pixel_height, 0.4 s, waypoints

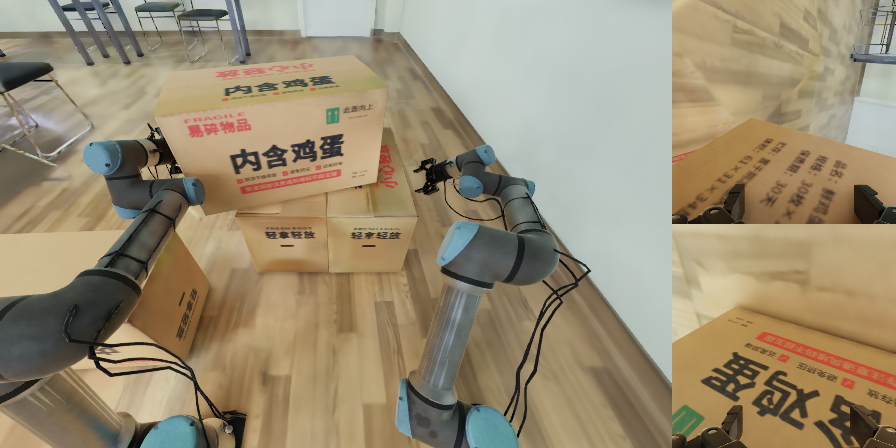R 350 734 935, -57 71 41, 0 50 -86, 88. L -500 488 803, 16 46 88, -15 -87 48, 87. Camera 973, 0 73 68, 100 0 0

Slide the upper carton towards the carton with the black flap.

R415182239500500500500 L200145483499506500500
